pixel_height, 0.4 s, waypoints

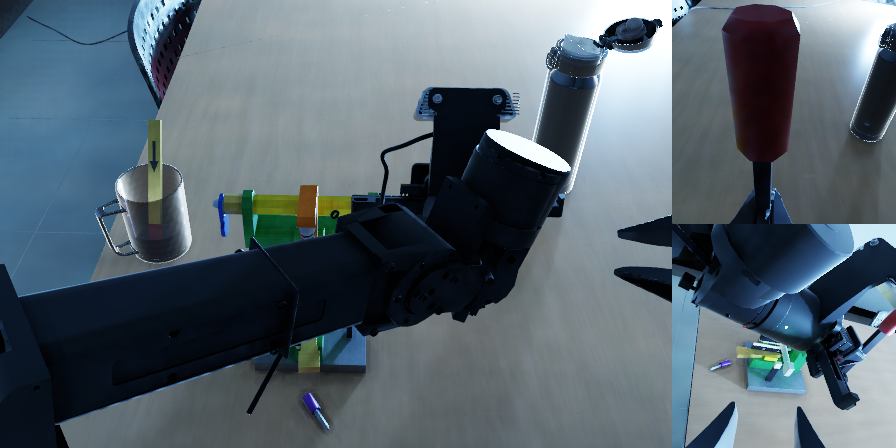R 213 340 360, -91 23 35, 25 -37 89, 27. L 103 389 518, 4 27 96, 100 0 -4, 6. Camera 600, 0 65 76, 100 0 0

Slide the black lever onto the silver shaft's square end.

R639253260500500500501 L443175213498500501494
